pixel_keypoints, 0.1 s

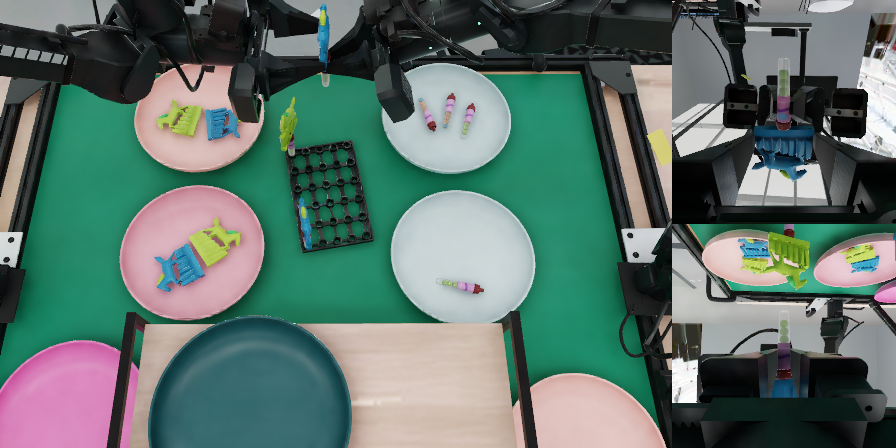R -7 -195 674, -91 22 35, 8 92 -38, 10. L -21 -206 647, 100 6 -3, 7 -92 39, 54. Camera 749, 0 -39 -92

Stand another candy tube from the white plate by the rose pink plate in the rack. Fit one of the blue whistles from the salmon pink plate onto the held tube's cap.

R589210500493250497495271503 L381229500484217490480256511
